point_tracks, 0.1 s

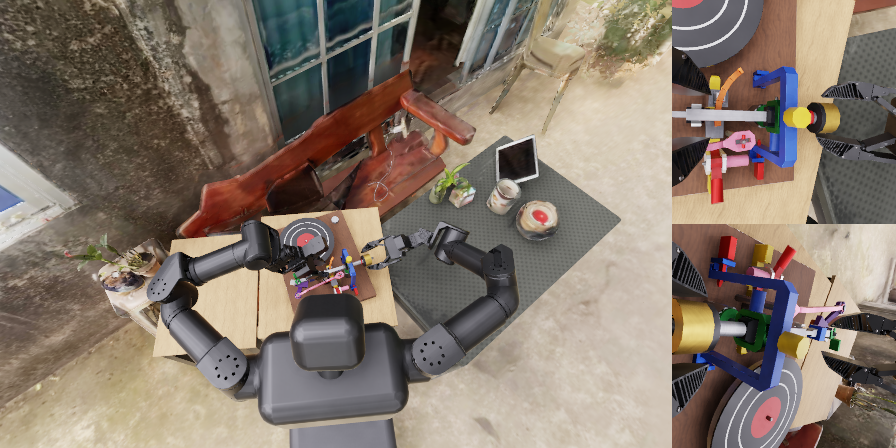R 114 132 1263, -85 40 36, -33 -92 23, 54. L -46 159 1194, 51 26 82, 33 82 -46, 36. Camera 1300, -2 -49 -87
0: (395.7, 247.4, 1.220)
1: (370.0, 268.7, 1.254)
2: (363.0, 250.1, 1.271)
10: (302.9, 263.6, 1.095)
11: (325.4, 276.1, 1.181)
12: (320.4, 262.1, 1.207)

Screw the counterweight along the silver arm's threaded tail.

0: (396.9, 250.2, 1.218)
1: (369.8, 268.8, 1.260)
2: (363.6, 249.9, 1.265)
10: (302.9, 263.5, 1.095)
11: (325.4, 276.0, 1.181)
12: (320.4, 261.9, 1.207)
